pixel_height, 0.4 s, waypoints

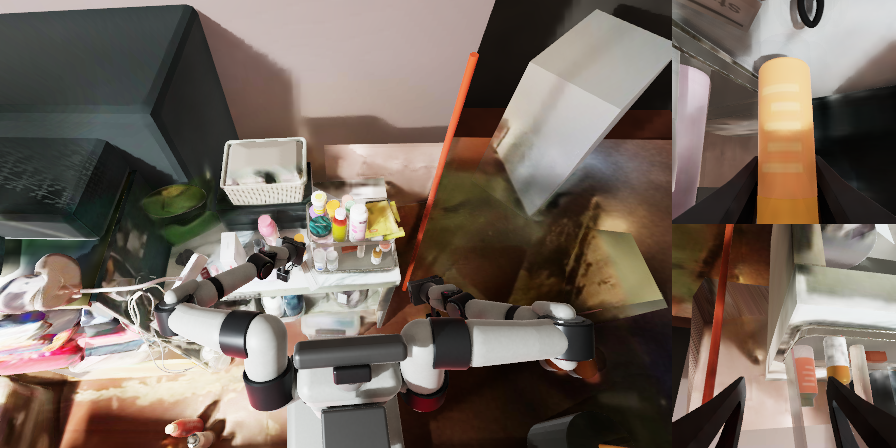R 253 1112 443, -16 79 60, -97 -1 -25, 52. L -134 1138 602, 30 67 68, -92 1 39, 32. Camera 1225, -1 86 51, 100 1 0

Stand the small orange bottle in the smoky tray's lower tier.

R417284113500500500499 L298245104499499501493
